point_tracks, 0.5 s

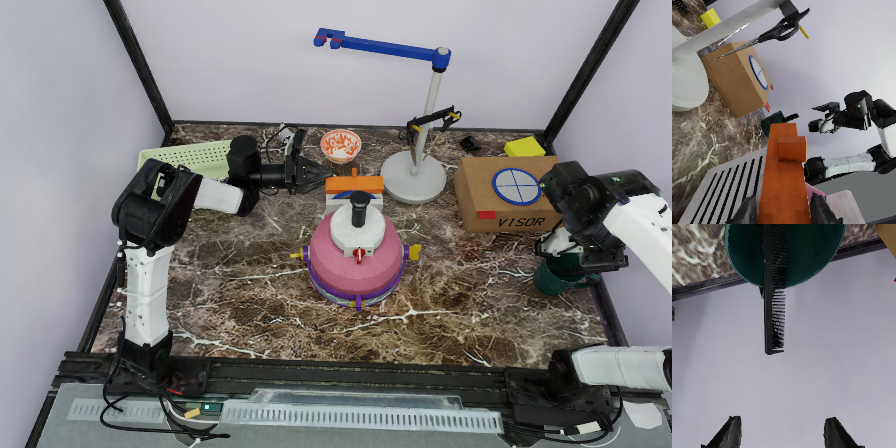R 514 48 762, 67 31 67, 10 -94 33, 50. L -20 -110 917, 100 -2 1, 0 -19 -98, 31. Camera 863, 0 -56 -83
0: (593.8, 230.8, 0.681)
1: (611.9, 267.9, 0.750)
2: (607.5, 232.2, 0.773)
10: (274.0, 176.3, 0.916)
11: (327.0, 171.9, 0.892)
12: (327.4, 178.9, 0.942)

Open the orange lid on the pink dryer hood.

0: (593.8, 230.9, 0.681)
1: (612.0, 267.9, 0.750)
2: (607.7, 232.3, 0.773)
10: (275.5, 177.3, 0.927)
11: (328.0, 171.2, 0.909)
12: (328.1, 185.3, 0.944)
